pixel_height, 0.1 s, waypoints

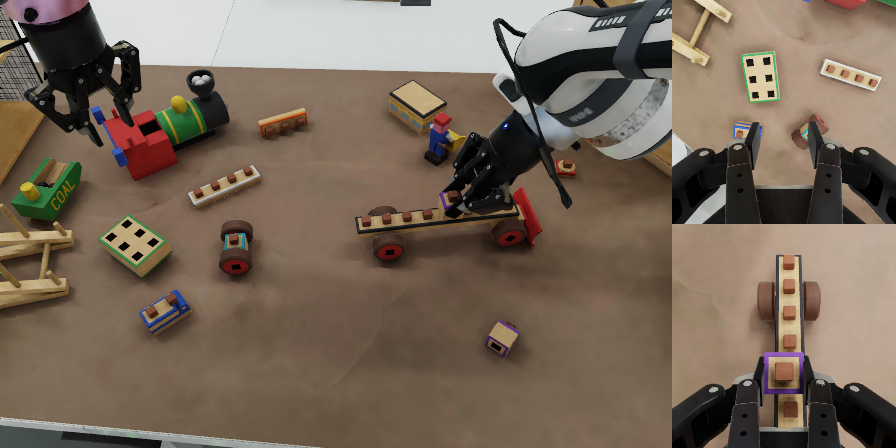R 151 610 509, -56 82 -7, -11 0 99, 32. L -311 452 518, 0 100 -1, 67 1 74, 45. Camera 703, -3 79 61, 100 4 0

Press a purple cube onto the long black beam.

R451198096501501501468 L111128251501499500499
